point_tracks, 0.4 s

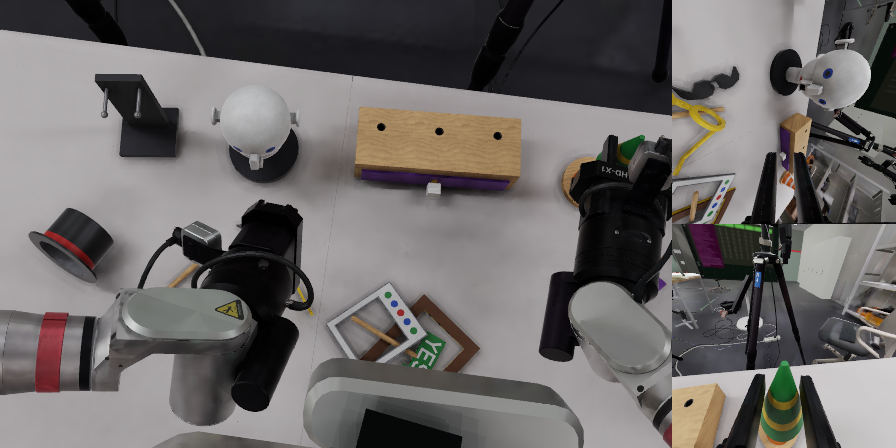R 359 -86 832, 29 -84 46, 95 28 -11, 35. L -58 2 829, 24 -50 83, 6 -85 -52, 15. Camera 934, 0 -24 -97
0: (619.3, 236.5, 0.776)
1: (607.0, 147.8, 0.835)
2: (651.6, 159.7, 0.829)
10: (255.7, 281.8, 0.729)
11: (289.1, 213.5, 0.820)
12: (288.5, 238.0, 0.838)

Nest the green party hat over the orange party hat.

0: (605.2, 244.8, 0.815)
1: (595.4, 159.9, 0.874)
2: (635.4, 170.6, 0.868)
10: (255.6, 281.9, 0.729)
11: (289.0, 213.4, 0.819)
12: (288.3, 238.3, 0.838)
